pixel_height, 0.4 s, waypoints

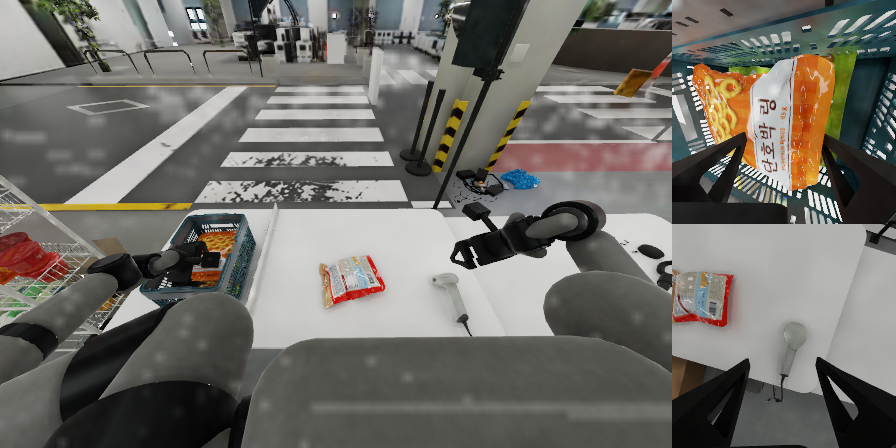R 344 452 339, -14 91 39, 95 1 31, 79. L -416 573 377, 11 91 39, 6 39 -92, 88. Base. Camera 674, 0 71 71, 100 0 0

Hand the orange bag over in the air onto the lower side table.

R467255222500500500501 L197257152532501502501 B500500500
